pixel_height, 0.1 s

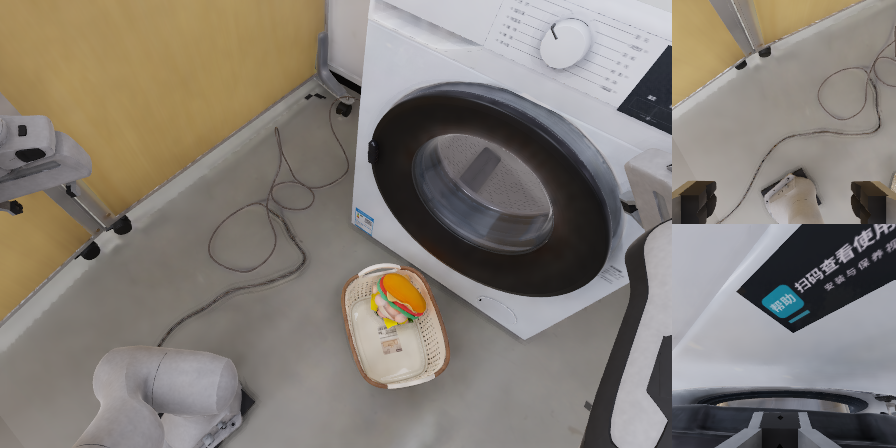R 411 464 295, -10 57 81, 55 71 -44, 0. L -488 554 362, 0 100 1, 93 -1 38, 78. Camera 1121, 0 87 49, 100 0 0

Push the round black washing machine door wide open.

R623201647500500500500 L044199568500500500500
